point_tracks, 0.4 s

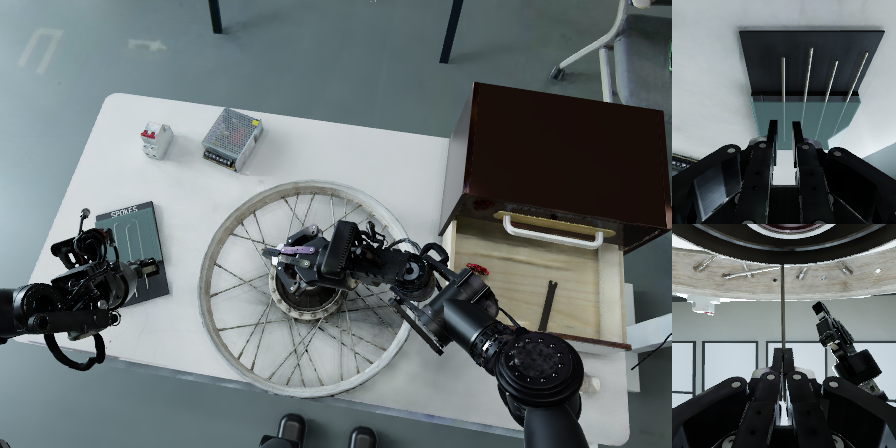R -115 53 831, -87 -10 48, -30 89 -35, 2. L -389 81 910, -14 -14 98, -96 27 -10, 16. Camera 950, 0 -37 -93
0: (329.7, 263.9, 0.773)
1: (272.7, 248.6, 0.835)
2: (268.3, 260.1, 0.827)
10: (113.3, 282.2, 0.792)
11: (123.8, 268.7, 0.908)
12: (142.5, 263.4, 0.912)

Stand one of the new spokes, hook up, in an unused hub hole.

0: (330.5, 263.5, 0.774)
1: (275.3, 242.8, 0.839)
2: (267.0, 264.6, 0.824)
10: (113.4, 282.3, 0.792)
11: (123.9, 268.7, 0.908)
12: (142.6, 263.5, 0.912)
